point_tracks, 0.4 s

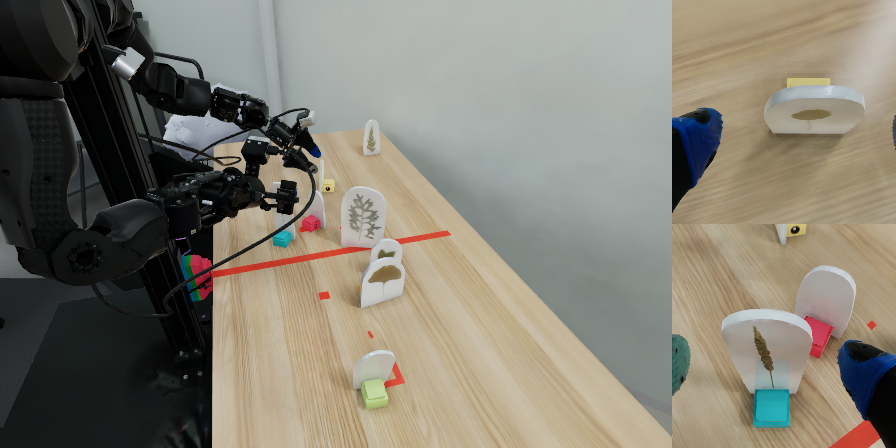R -122 -68 746, 29 -11 95, 94 19 -27, 72. L -52 -166 977, 76 55 36, -6 60 -80, 83. Camera 526, 0 -80 -59
0: (245.7, 192.8, 0.632)
1: (256.9, 187.4, 0.758)
2: (297.0, 194.6, 0.734)
10: (280.5, 134.3, 0.935)
11: (314.5, 171.8, 0.936)
12: (318.5, 154.0, 1.019)

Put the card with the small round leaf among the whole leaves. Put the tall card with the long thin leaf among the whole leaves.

0: (252.8, 198.1, 0.658)
1: (262.6, 192.1, 0.784)
2: (300.4, 198.9, 0.760)
10: (287.1, 143.5, 0.948)
11: (320.3, 180.4, 0.951)
12: (323.8, 163.1, 1.030)
